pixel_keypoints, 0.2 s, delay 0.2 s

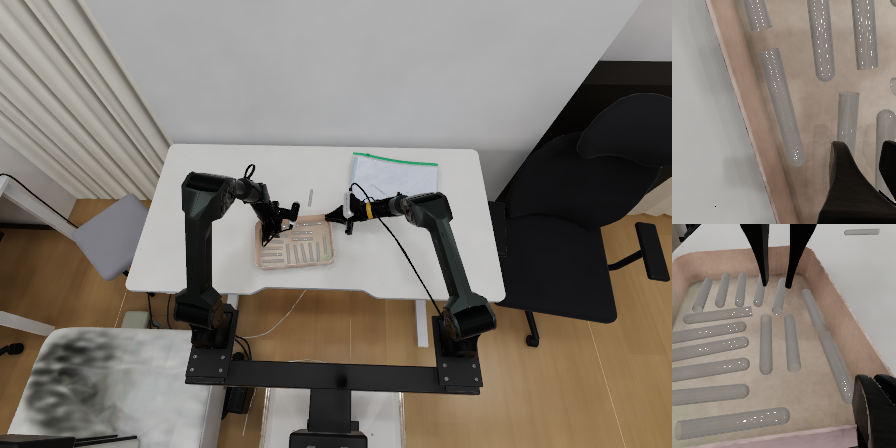R -23 -22 1202, -93 15 33, 3 -88 48, 4. L -198 27 1195, 13 52 85, -14 85 -50, 19. Camera 1106, -1 -47 -88

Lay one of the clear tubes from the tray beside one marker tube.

R527484503494495507494490503 L431485509441519511443508506
